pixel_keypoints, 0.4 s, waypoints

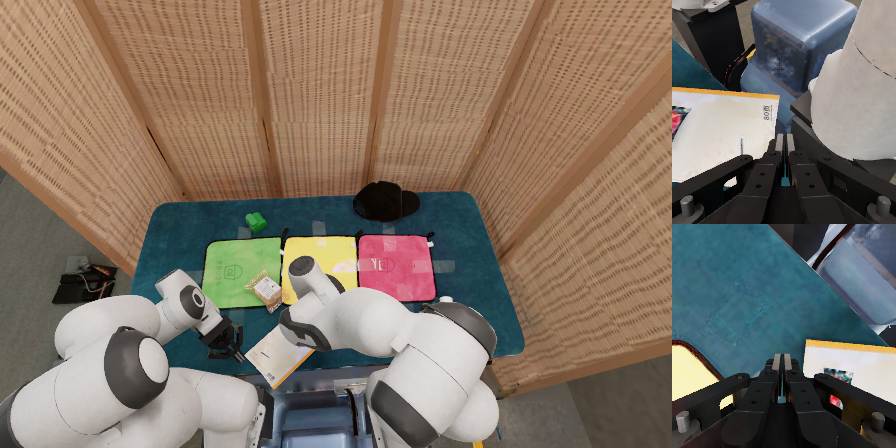R -38 315 1109, 15 64 75, -66 63 -41, 1. L -297 403 1052, 49 79 36, -66 61 -44, 1. Camera 1208, 2 -54 -84

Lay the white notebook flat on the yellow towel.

R478622523487648517484651520 L381661523403705518406700513
